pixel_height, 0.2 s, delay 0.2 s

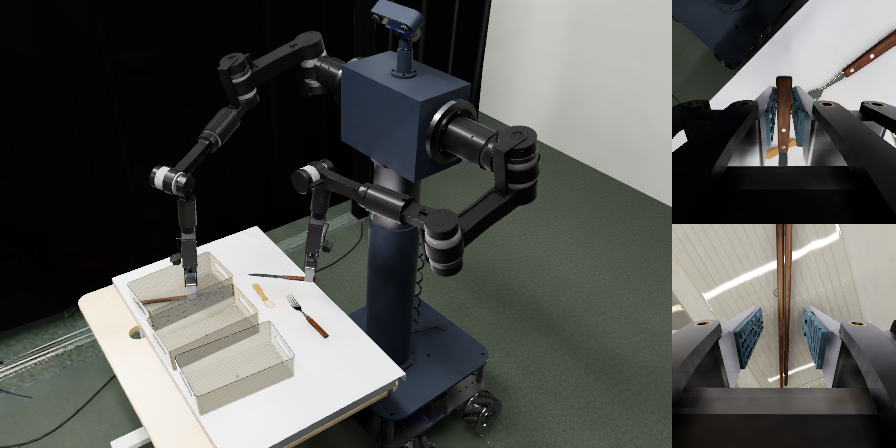R -418 1244 1487, -8 100 -1, -21 0 98, 37. L -75 1191 1488, -14 99 2, -11 0 -99, 14. Base. Camera 1280, 0 56 83, 100 0 0

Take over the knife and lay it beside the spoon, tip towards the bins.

R193280068500500500503 L310275089500500500486 B500500500
